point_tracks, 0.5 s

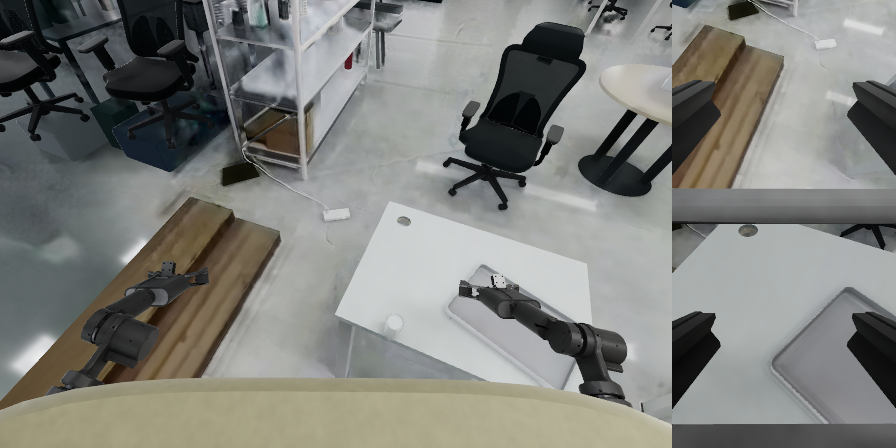R 402 169 906, -1 -10 100, 100 1 1, 78. L -408 131 892, 1 -14 99, 100 0 -1, 78. Base. Camera 1014, 2 -66 -75
0: (500.0, 297.6, 0.787)
1: (460.8, 283.7, 0.906)
2: (495.1, 283.9, 0.907)
10: (166.7, 284.9, 0.773)
11: (207.2, 271.0, 0.891)
12: (172.4, 270.9, 0.892)
base: (0.000, 0.000, 0.000)

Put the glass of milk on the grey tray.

0: (473.7, 314.6, 0.808)
1: (436.4, 301.2, 0.924)
2: (469.0, 298.3, 0.931)
10: (166.7, 284.9, 0.773)
11: (207.2, 270.8, 0.891)
12: (172.4, 270.8, 0.892)
base: (0.000, 0.000, 0.001)
